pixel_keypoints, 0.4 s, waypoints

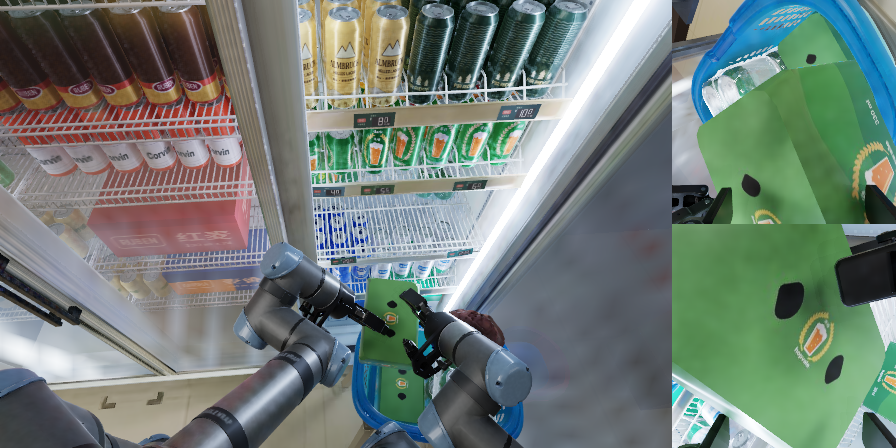R 181 200 839, -29 -15 95, -55 -78 -29, 88. L 89 239 831, 65 55 52, -56 -12 82, 88. Camera 890, 0 -60 -80

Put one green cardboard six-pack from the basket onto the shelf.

R600652504582638504562594502 L507610497526631496555651504
